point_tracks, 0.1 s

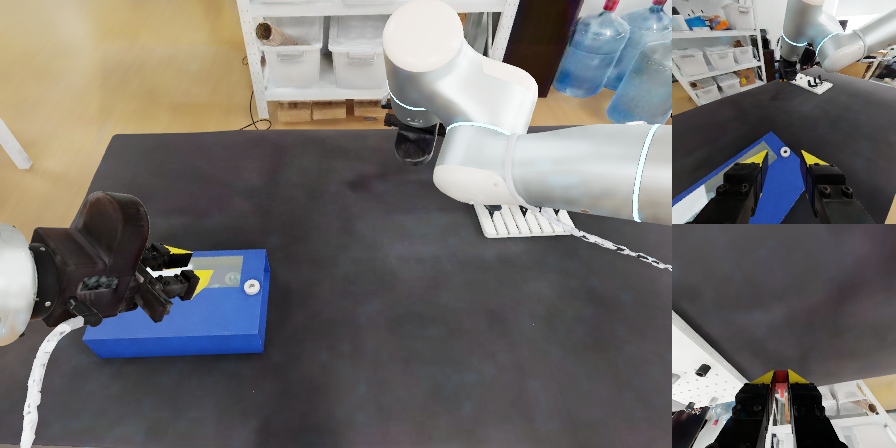R 175 -170 889, 19 18 97, -95 -22 22, 13. L -172 56 519, 51 3 86, 74 50 -45, 36. Camera 595, -1 -67 -75
0: (421.6, 116.5, 0.773)
1: (429.3, 142.4, 0.885)
2: (413.2, 139.5, 0.892)
10: (93.3, 278.3, 0.416)
11: (206.6, 283.5, 0.506)
12: (179.2, 258.2, 0.531)

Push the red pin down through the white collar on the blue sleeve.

0: (427.8, 74.7, 0.721)
1: (427.2, 113.4, 0.834)
2: (417.3, 110.3, 0.838)
10: (93.3, 278.5, 0.415)
11: (206.7, 283.7, 0.506)
12: (179.2, 258.2, 0.531)
